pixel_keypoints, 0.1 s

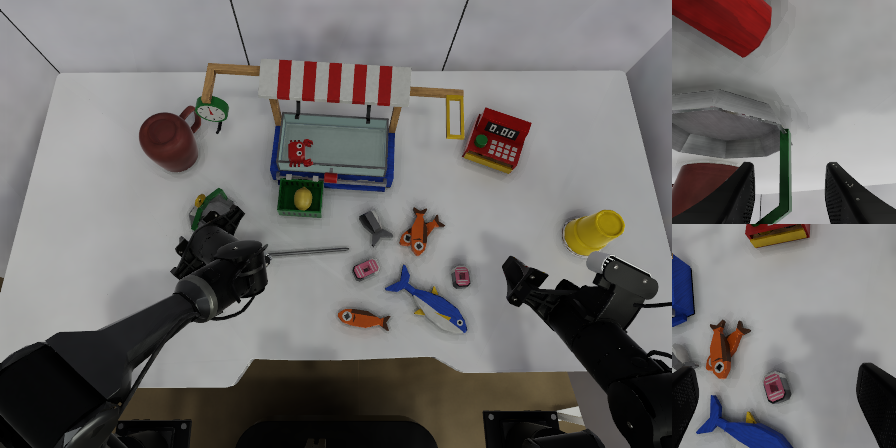R 282 74 597, -9 -45 89, 89 36 28, 90. L -242 15 744, -56 -20 81, -63 74 -25, 38. Camera 757, 0 -31 -95

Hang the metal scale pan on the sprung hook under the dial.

R755667500672561501729597499 L385538508352530509374497507
